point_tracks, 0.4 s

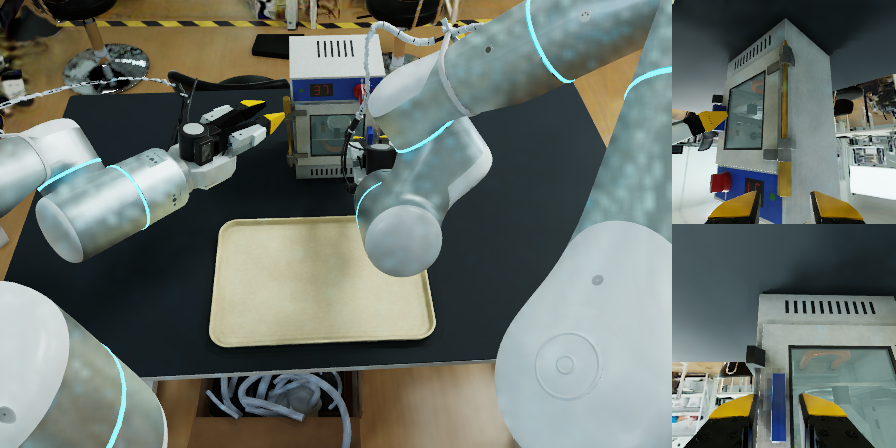R 63 -156 1057, -5 -36 93, -100 4 -4, 30. L -114 -193 968, 64 -45 62, -76 -51 40, 35. Camera 857, 1 -62 -79
0: (377.3, 156.3, 0.945)
1: (383.1, 140.1, 1.058)
2: (356.5, 140.9, 1.056)
10: (215.5, 136.5, 0.894)
11: (258.3, 104.5, 0.979)
12: (281.1, 118.4, 0.957)

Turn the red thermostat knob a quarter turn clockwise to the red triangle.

0: (382.5, 167.8, 0.880)
1: (388.2, 149.2, 0.993)
2: (359.7, 150.1, 0.991)
10: (215.5, 136.7, 0.894)
11: (258.1, 104.5, 0.979)
12: (281.2, 118.6, 0.957)
